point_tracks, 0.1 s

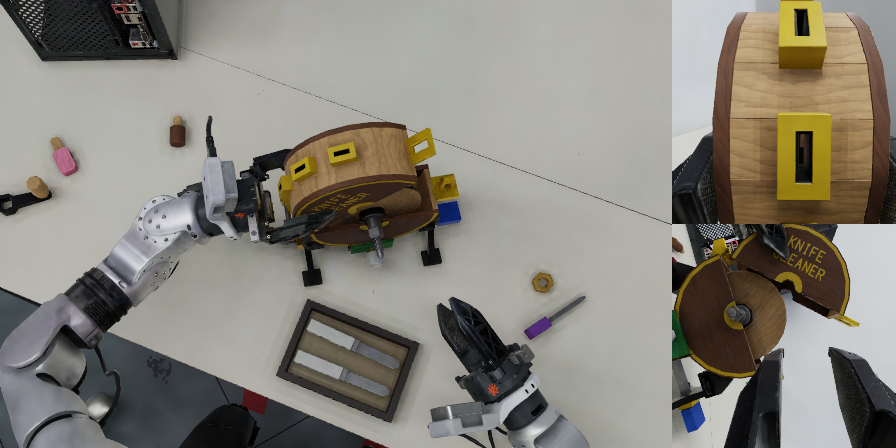R 118 89 772, -59 -81 8, 30 -31 -90, 23. L -17 -40 790, 95 -24 -19, 17 94 -31, 62. Camera 942, 0 -30 -95
0: (522.5, 408.3, 0.762)
1: (442.3, 315.6, 0.791)
2: (461.1, 306.9, 0.752)
10: (214.1, 213.6, 0.813)
11: (326.2, 222.3, 0.778)
12: (313.1, 150.3, 0.803)

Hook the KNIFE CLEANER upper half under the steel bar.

0: (522.7, 408.5, 0.762)
1: (442.3, 315.9, 0.792)
2: (461.5, 307.0, 0.752)
10: (211.9, 212.7, 0.814)
11: (322.0, 205.0, 0.790)
12: (315.3, 168.3, 0.803)
